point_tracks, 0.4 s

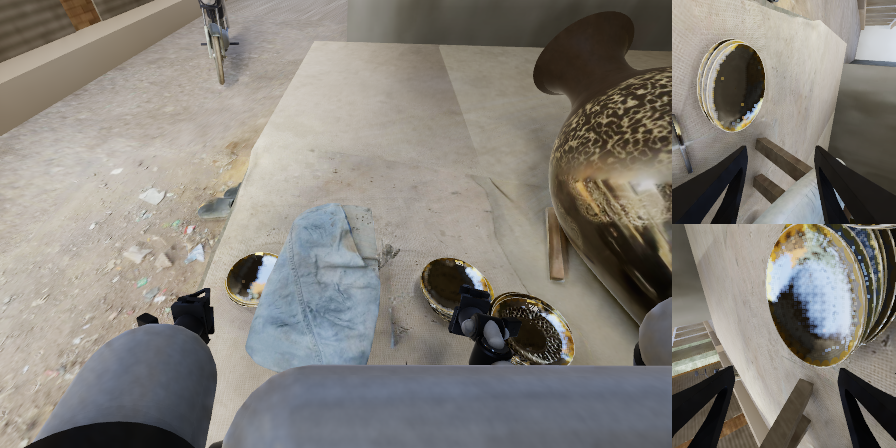R 339 205 804, 19 -21 96, -16 96 24, 78. L -308 183 721, 0 -35 94, 0 -94 -35, 49. Base. Camera 901, 0 -69 -72
0: (474.2, 324.6, 0.689)
1: (467.8, 284.1, 0.792)
2: (458.2, 317.1, 0.816)
10: (183.1, 335.5, 0.608)
11: (205.0, 288.2, 0.709)
12: (209.2, 312.7, 0.733)
base: (0.000, 0.000, 0.000)

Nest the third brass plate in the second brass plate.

0: (495.8, 337.2, 0.632)
1: (482.2, 288.5, 0.732)
2: (473.8, 323.6, 0.760)
10: (183.1, 335.4, 0.608)
11: (205.0, 287.9, 0.709)
12: (209.3, 312.9, 0.733)
base: (0.000, 0.000, -0.001)
